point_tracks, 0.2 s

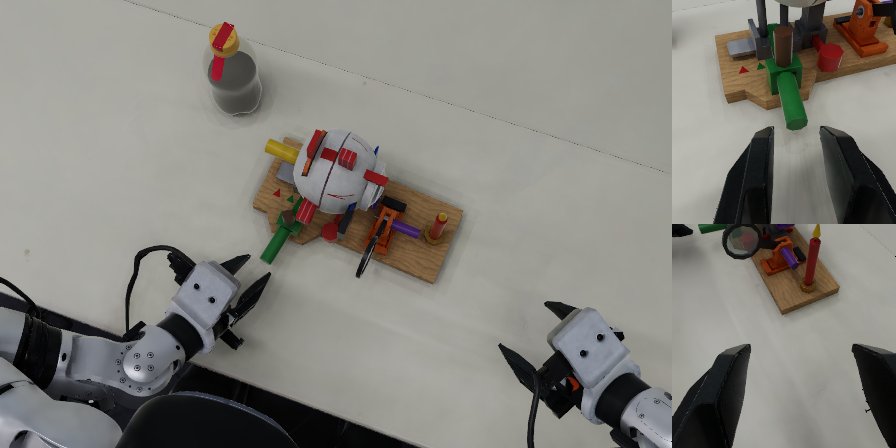R 190 104 810, -54 -44 72, 75 -64 17, 57. L -91 54 915, 60 -54 59, 75 64 -17, 25. Camera 941, 0 -26 -97
0: (629.6, 405.0, 0.724)
1: (503.3, 357.4, 0.804)
2: (559.6, 305.2, 0.817)
10: (174.8, 341.1, 0.844)
11: (268.3, 286.4, 0.911)
12: (238.4, 259.6, 0.918)

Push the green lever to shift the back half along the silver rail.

0: (629.4, 404.8, 0.724)
1: (503.3, 357.0, 0.804)
2: (559.7, 305.0, 0.817)
10: (177.9, 337.1, 0.847)
11: (271.0, 283.1, 0.914)
12: (240.6, 255.8, 0.922)
